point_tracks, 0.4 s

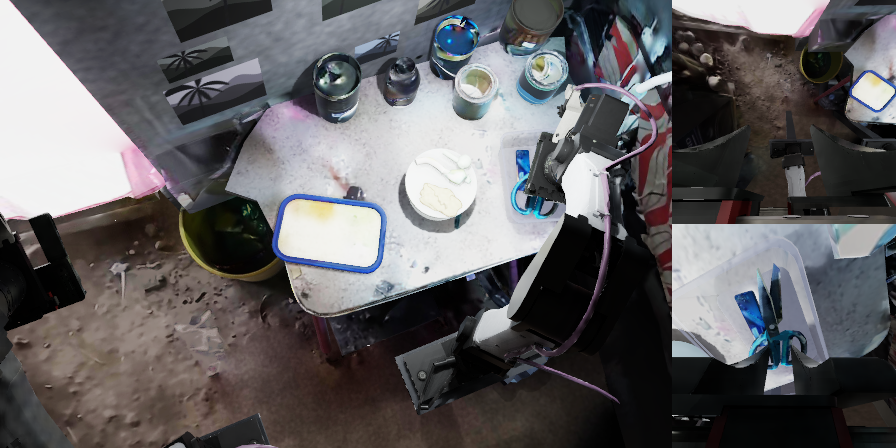R 344 -57 1071, 6 -6 100, 96 27 -5, 31. L -352 75 744, -18 -23 96, 93 -35 9, 87. Camera 1051, 0 -23 -97
0: (560.2, 190.6, 0.952)
1: (524.9, 186.1, 1.072)
2: (554.4, 194.2, 1.070)
10: (2.7, 327.8, 0.629)
11: (79.8, 271.8, 0.749)
12: (-9.2, 304.3, 0.739)

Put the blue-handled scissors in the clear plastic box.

0: (561.1, 188.8, 0.950)
1: (535.6, 187.0, 1.070)
2: (547.3, 190.0, 1.068)
10: (2.7, 327.8, 0.629)
11: (79.8, 271.7, 0.749)
12: (-9.3, 304.3, 0.739)
